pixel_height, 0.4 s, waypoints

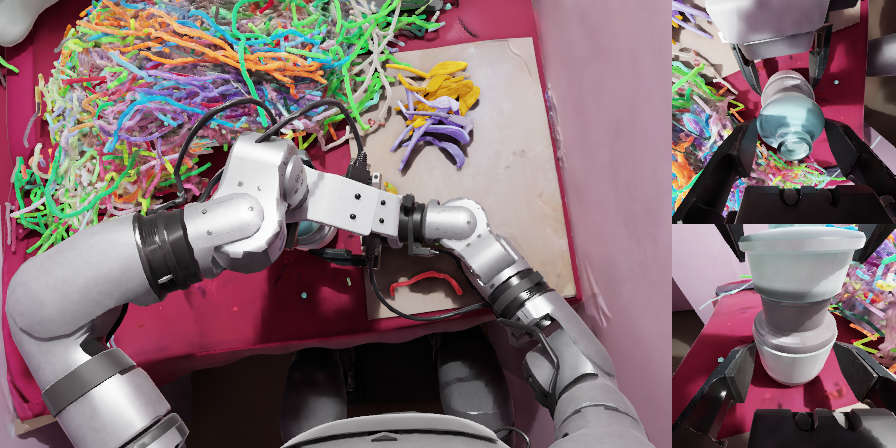R -85 674 96, -97 22 9, 10 1 100, 78. L -101 597 97, 0 100 -1, -23 -1 -97, 68. Camera 718, -10 99 13, 100 10 0

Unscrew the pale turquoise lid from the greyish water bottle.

R321219044500500500459 L296206131500500500487
